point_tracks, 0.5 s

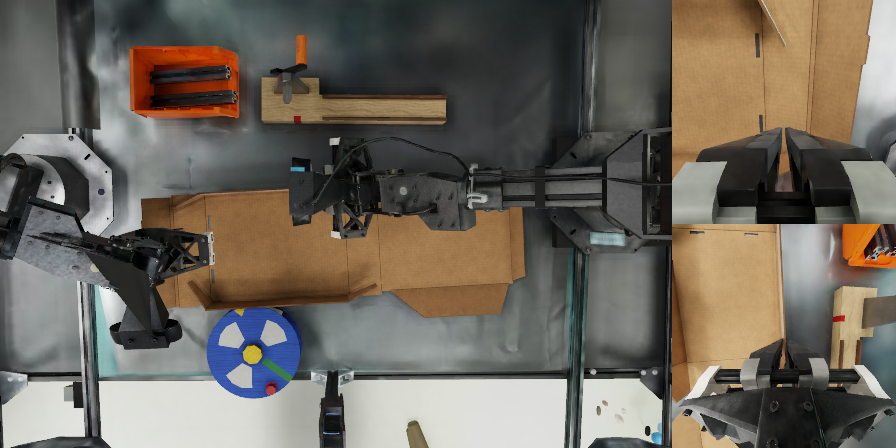R -15 -60 816, -45 -10 89, -2 -99 -12, 2. L -247 35 758, 0 -4 100, -100 6 0, 0. Camera 864, 1 3 -100
0: (362.8, 190.5, 0.709)
1: (327.0, 194.2, 0.817)
2: (326.7, 180.6, 0.815)
10: (145.0, 254.7, 0.638)
11: (168.5, 247.1, 0.758)
12: (181.6, 246.3, 0.758)

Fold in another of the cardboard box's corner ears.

0: (363.4, 191.3, 0.715)
1: (328.8, 194.2, 0.823)
2: (328.4, 182.1, 0.821)
10: (135.6, 211.4, 0.639)
11: (159.8, 210.4, 0.759)
12: (172.9, 209.8, 0.759)
